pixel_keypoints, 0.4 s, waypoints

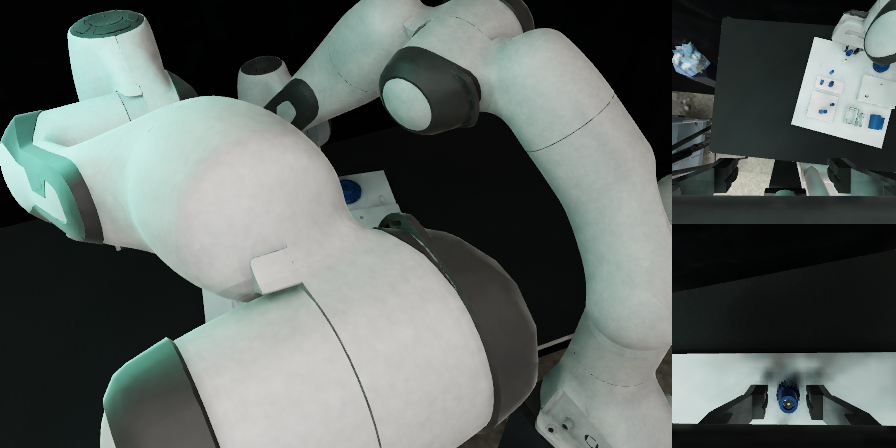R -123 -65 1356, 0 69 72, 98 -15 14, 34. L -221 5 869, -2 69 73, 89 -32 33, 78. Camera 961, 0 -69 -72

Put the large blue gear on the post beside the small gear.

R437364486425442486457435487
